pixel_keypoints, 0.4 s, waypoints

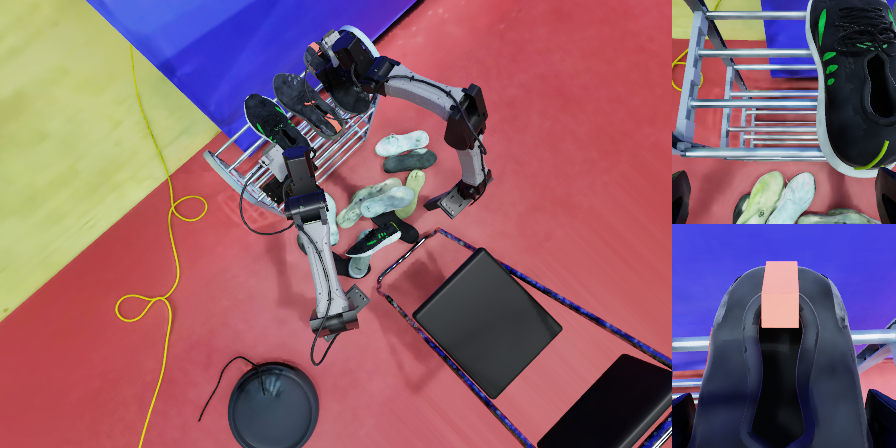R -22 -493 891, -52 -51 68, 73 -68 5, 90. L -145 -143 779, -47 -42 78, 71 -71 5, 98. Camera 1432, 0 -6 -100

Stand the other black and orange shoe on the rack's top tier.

R517275493482285493510248493 L463443500463398500431446500
